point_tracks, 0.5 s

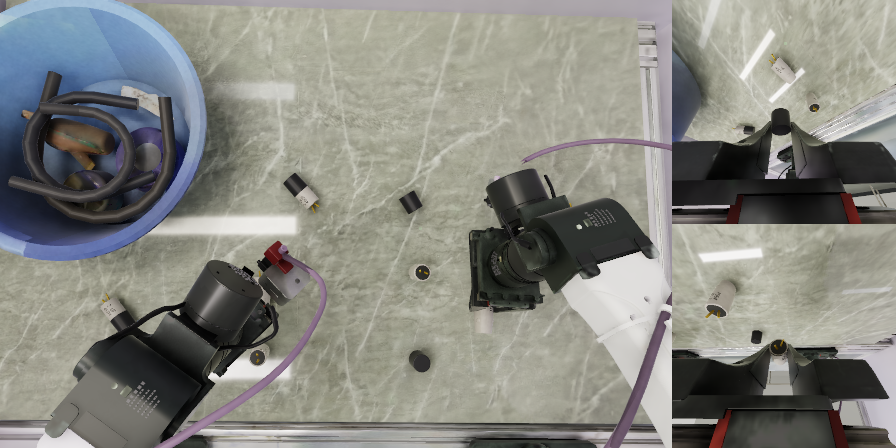R 213 112 606, -4 28 96, 100 7 2, 26. L -148 131 558, 9 -8 99, 69 72 0, 30. Camera 701, 3 -10 -99
0: (522.2, 291.2, 0.491)
1: (467.8, 300.4, 0.606)
2: (499.6, 302.4, 0.607)
10: (183.9, 358.8, 0.439)
11: (237.4, 336.4, 0.558)
12: (211.3, 309.2, 0.558)

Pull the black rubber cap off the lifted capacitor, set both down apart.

0: (510.6, 287.0, 0.562)
1: (472.1, 292.7, 0.679)
2: (484.3, 292.6, 0.680)
10: (164.1, 294.2, 0.513)
11: (189.8, 299.1, 0.630)
12: (183.5, 287.4, 0.631)
